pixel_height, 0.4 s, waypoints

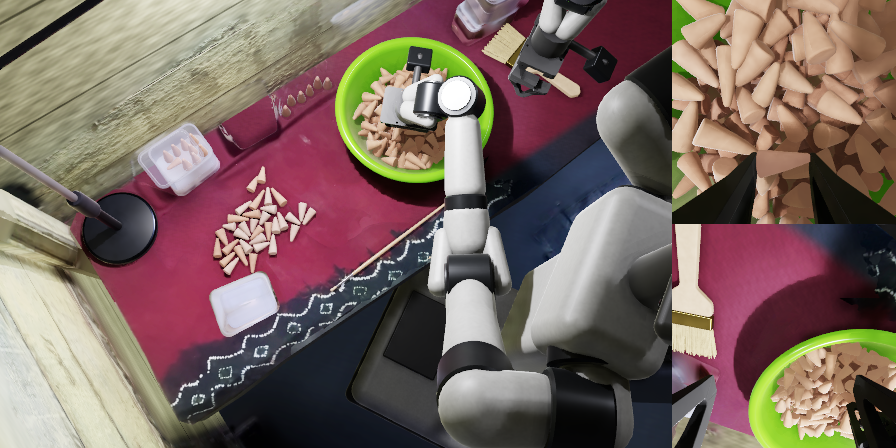R 350 969 541, 1 100 0, -45 1 -89, 89. L 148 1096 513, 6 96 28, 98 -1 -18, 34. Camera 1168, 1 96 26, 100 -1 0

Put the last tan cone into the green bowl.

R532071199500500500500 L408117066500500500498
